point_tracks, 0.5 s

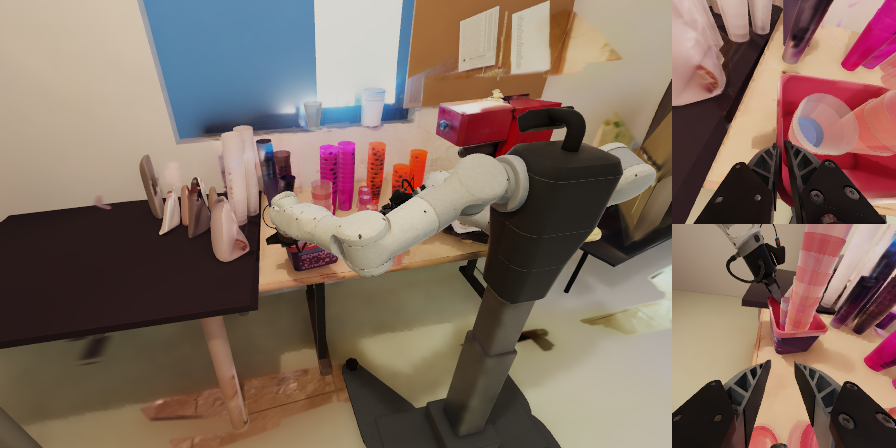R 142 2 1159, -85 47 24, -14 -65 75, 28. L -164 75 1144, -12 40 91, 91 -31 26, 4. Camera 788, 0 -84 -54
0: (407.0, 208.1, 1.130)
1: (378.0, 229.1, 1.141)
2: (374.8, 220.2, 1.177)
10: (288.5, 232.4, 1.035)
11: (292.1, 244.3, 1.147)
12: (285.5, 246.6, 1.140)

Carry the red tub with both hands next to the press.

0: (407.0, 208.1, 1.130)
1: (378.0, 229.0, 1.141)
2: (374.8, 220.2, 1.177)
10: (300.0, 228.4, 1.056)
11: (303.7, 240.7, 1.167)
12: (298.2, 242.2, 1.164)
